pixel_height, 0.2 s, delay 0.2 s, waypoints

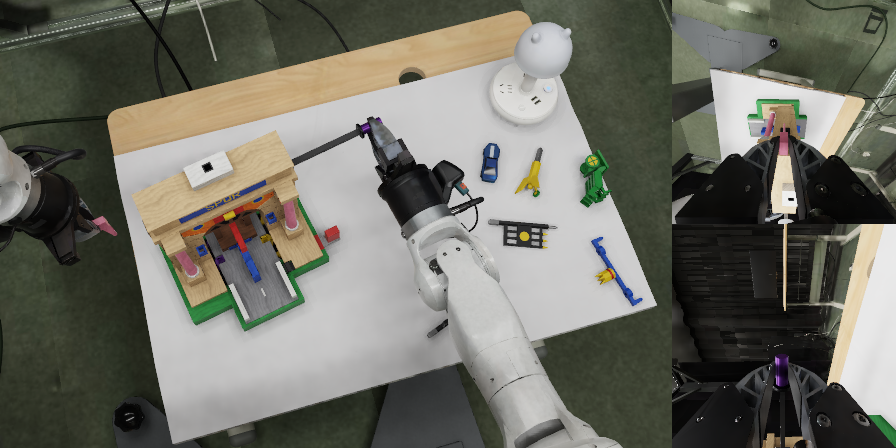R 51 1020 491, -44 0 90, 0 100 0, 14. L -312 924 313, 24 97 11, -44 1 90, 10. Camera 1230, 0 95 32, 100 0 0

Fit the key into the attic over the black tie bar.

R366133210500500500486 L094223306500500500490
